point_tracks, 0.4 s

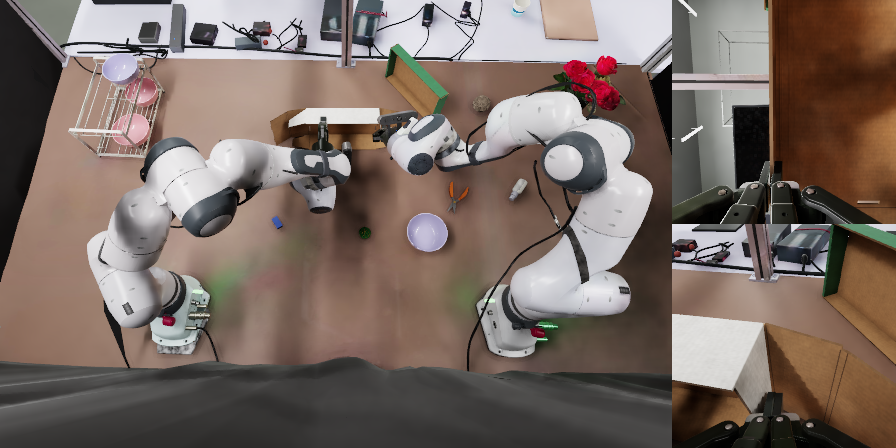R 172 -337 1291, -17 -50 85, 98 -19 8, 0. L -42 -355 1256, 1 -90 44, 1 44 90, 4. Camera 1219, -1 -32 -95
0: (394.9, 139.3, 1.189)
1: (381.8, 129.4, 1.290)
2: (387.3, 128.5, 1.292)
10: (322.8, 149.0, 1.203)
11: (323.8, 123.3, 1.266)
12: (323.5, 118.5, 1.245)

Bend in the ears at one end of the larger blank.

0: (413.4, 149.9, 1.221)
1: (399.0, 139.9, 1.322)
2: (404.5, 139.0, 1.324)
10: (322.4, 149.4, 1.202)
11: (323.4, 123.9, 1.267)
12: (323.2, 119.7, 1.249)
